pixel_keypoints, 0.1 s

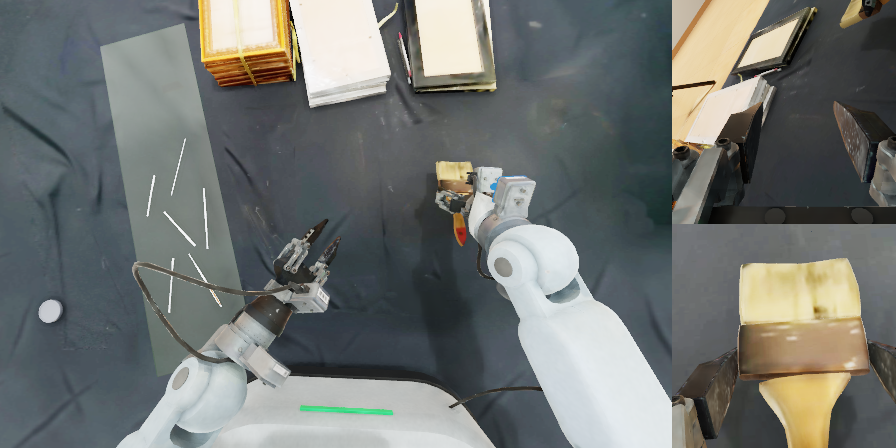R 281 -85 624, 6 -45 89, 100 1 -7, 78. L -10 16 485, 56 -73 40, 47 67 57, 47. Camera 701, -4 -11 -99

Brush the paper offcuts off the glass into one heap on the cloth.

R635464444602442461628441461 L459593508508529504493498506
